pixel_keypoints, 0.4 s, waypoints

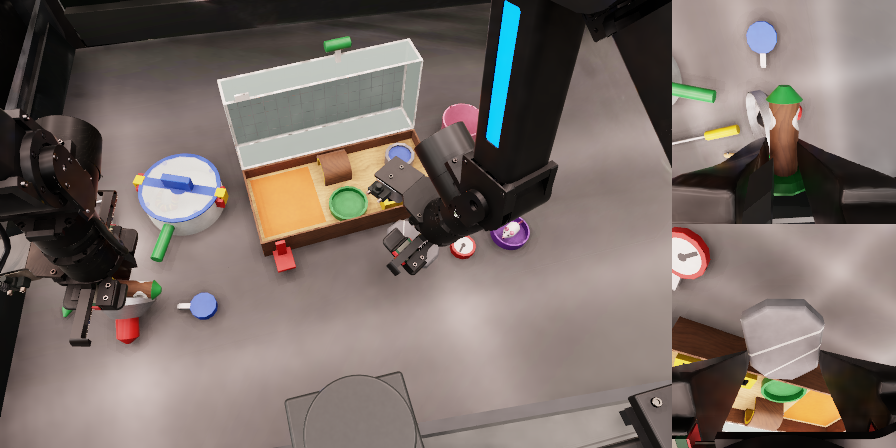R 108 20 709, -26 23 94, -71 61 -35, 56. L -256 75 587, -8 47 88, 2 88 -47, 20. Camera 713, 0 -48 -88

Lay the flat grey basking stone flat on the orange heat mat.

R575475449549496448531520468 L249529500284607508288583492
